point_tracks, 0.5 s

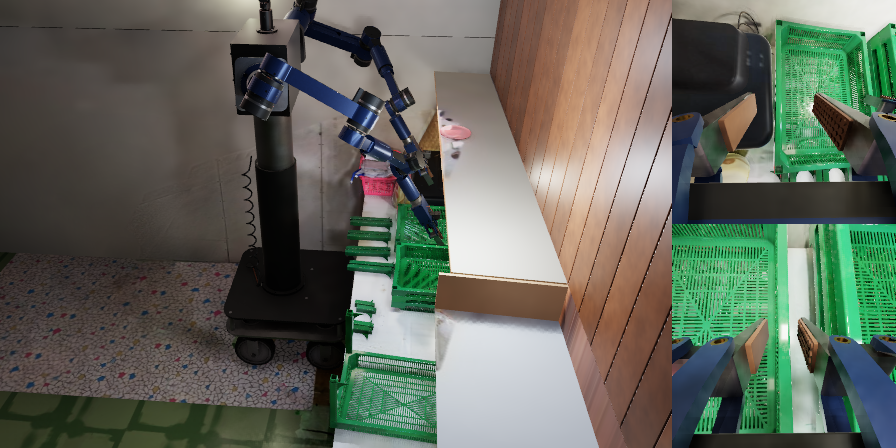R 380 56 2167, 52 76 39, -13 52 -84, 30. L 369 -175 2314, 52 78 34, -12 46 -88, 58. Base. Camera 1366, 0 -83 -56
0: (424.4, 214.4, 2.120)
1: (439.5, 235.7, 2.188)
2: (439.8, 243.1, 2.146)
10: (415.8, 154.0, 2.273)
11: (430.5, 183.2, 2.280)
12: (430.1, 175.4, 2.348)
base: (0.000, 0.000, 0.000)

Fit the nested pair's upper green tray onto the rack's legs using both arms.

0: (424.7, 215.7, 2.122)
1: (439.8, 236.8, 2.191)
2: (440.0, 244.5, 2.148)
10: (416.5, 154.6, 2.275)
11: (431.2, 183.9, 2.281)
12: (430.7, 175.9, 2.351)
